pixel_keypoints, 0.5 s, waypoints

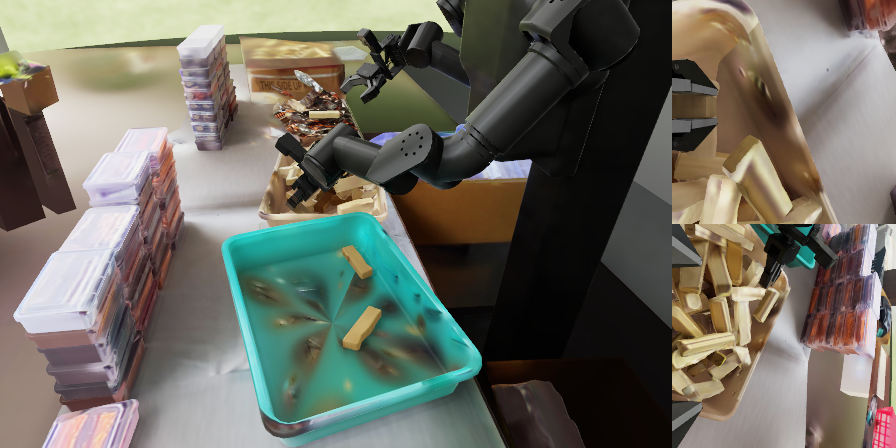R 39 -378 1336, -70 72 -4, -50 -45 74, 107. L -114 -60 1209, -46 44 77, 53 -55 64, 21. Camera 688, 0 -84 -54

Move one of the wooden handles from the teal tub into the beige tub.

L477432502462463498456470505
